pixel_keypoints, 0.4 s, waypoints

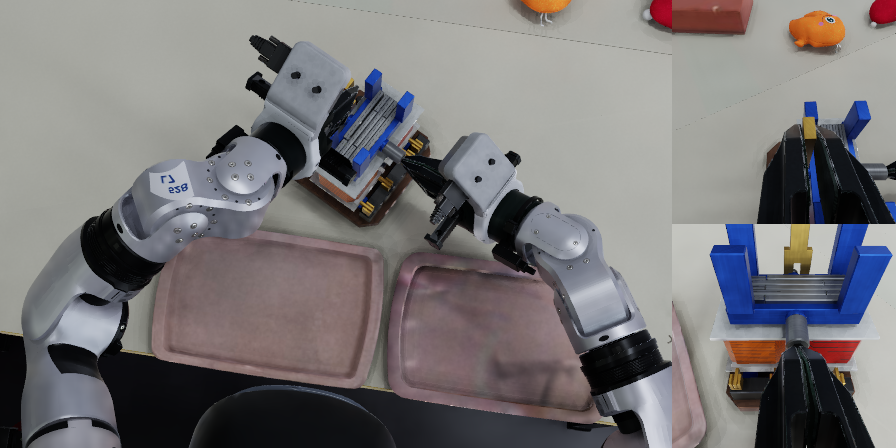R 72 -55 863, -74 -45 50, 60 -77 20, 0. L 9 -119 813, 52 -56 65, 80 57 -16, 6. Camera 916, 0 -25 -97

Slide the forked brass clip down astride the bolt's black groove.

L431402497517311499498293498
